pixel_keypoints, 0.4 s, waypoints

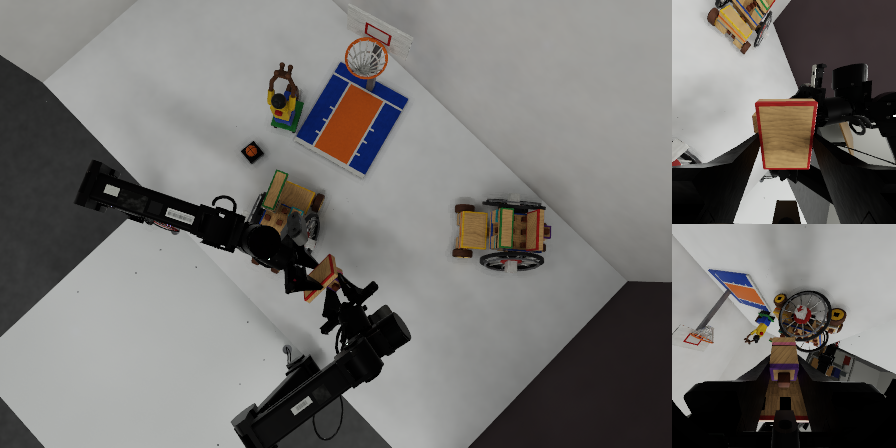R -2 128 1009, -37 -71 60, -65 66 37, 31. L -41 113 972, 76 48 44, 11 57 -82, 63. Camera 1233, 0 -11 -99

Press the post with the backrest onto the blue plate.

R520653500501581506496590494 L438539501483587520482568485
